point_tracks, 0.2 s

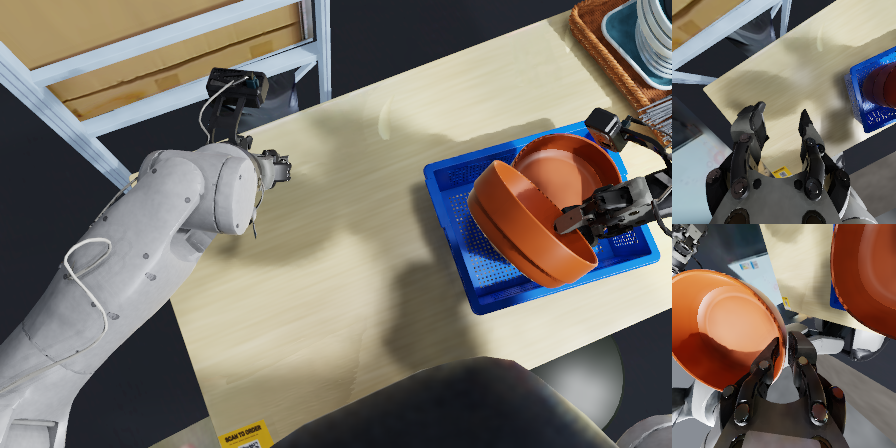R 297 5 781, -80 34 50, 59 26 77, 11. L -97 -87 822, 15 -23 96, 99 11 -13, 42. Camera 1062, 0 -26 -97
0: (660.5, 195.1, 0.721)
1: (558.9, 225.0, 0.770)
2: (565.9, 230.9, 0.793)
10: (238.9, 173.7, 0.706)
11: (287.7, 162.9, 0.817)
12: (243.9, 158.5, 0.826)

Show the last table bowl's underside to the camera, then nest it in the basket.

0: (671.0, 182.4, 0.722)
1: (571.6, 211.5, 0.790)
2: (577.6, 213.9, 0.804)
10: (239.1, 173.9, 0.706)
11: (288.0, 163.1, 0.818)
12: (243.9, 158.7, 0.826)
